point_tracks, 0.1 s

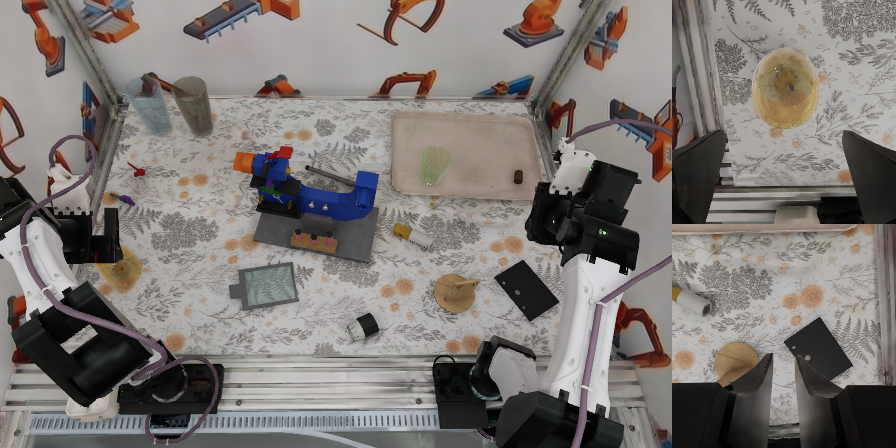R 362 -1 838, 4 -26 96, 100 8 -2, 17. L -471 55 897, -2 -1 100, 100 0 2, 94. Camera 954, 2 -49 -87
0: (564.9, 243.7, 0.723)
1: (525.6, 222.7, 0.839)
2: (546.0, 224.2, 0.838)
10: (57.5, 257.0, 0.777)
11: (123.0, 252.2, 0.899)
12: (63.4, 252.4, 0.896)

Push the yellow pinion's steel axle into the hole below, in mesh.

0: (564.9, 243.7, 0.723)
1: (525.9, 222.7, 0.839)
2: (545.7, 224.2, 0.838)
10: (60.5, 255.5, 0.790)
11: (121.7, 248.1, 0.912)
12: (64.3, 247.8, 0.906)
